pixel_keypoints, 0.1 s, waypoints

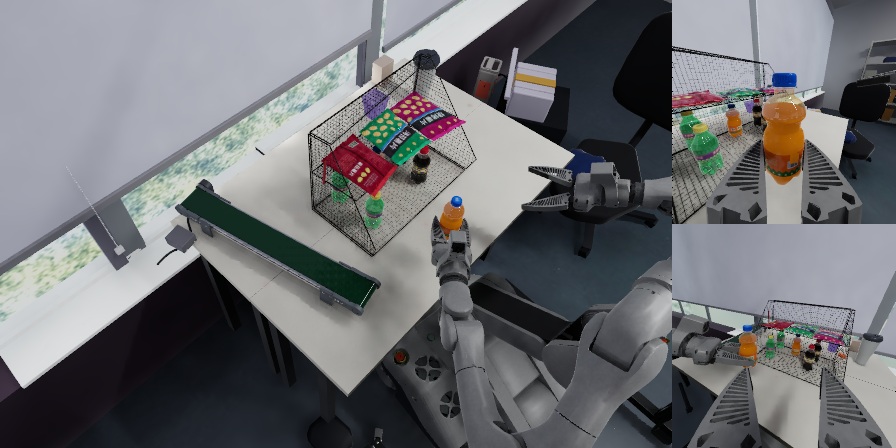R 524 -99 1377, -89 -9 45, 33 -81 48, 119. L 321 -4 1425, 13 -62 78, 99 10 -9, 69. Camera 1330, 1 -58 -82

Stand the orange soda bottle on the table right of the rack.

R719442507672473491671418496 L627506523641472518621465520
